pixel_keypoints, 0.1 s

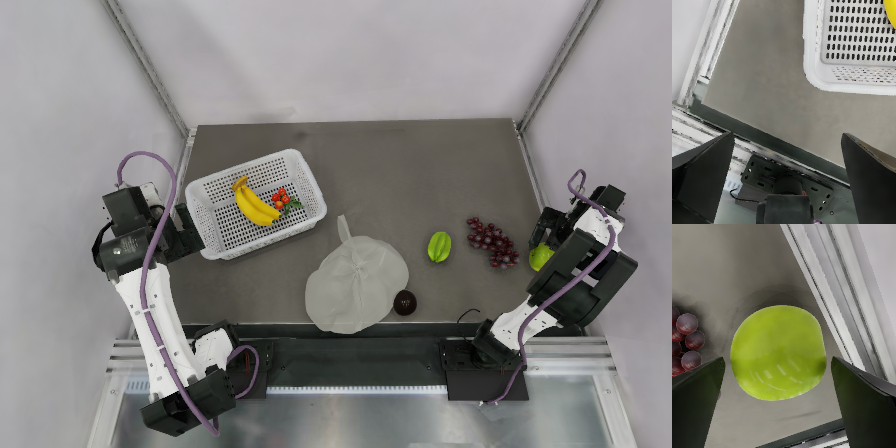R 560 73 970, 20 18 96, 87 42 -26, 86. L -349 57 801, -23 -6 97, 90 -39 19, 87. Camera 963, -3 -49 -87

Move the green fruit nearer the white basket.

R726540523687534521730561519 L327552500
